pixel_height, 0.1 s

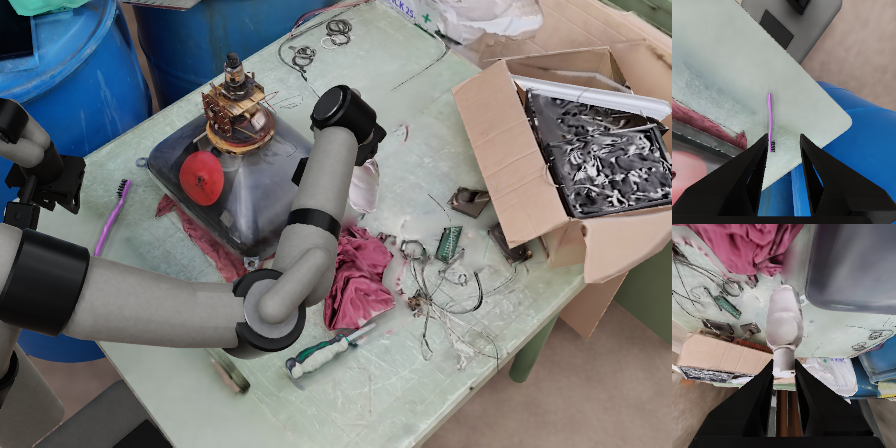R 49 905 787, 35 87 35, -71 0 71, 24. L -428 969 722, 2 100 2, -99 1 17, 37. Camera 1086, 0 82 58, 100 0 0

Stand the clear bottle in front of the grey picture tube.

R365146186501500499476 L063205117500500500501
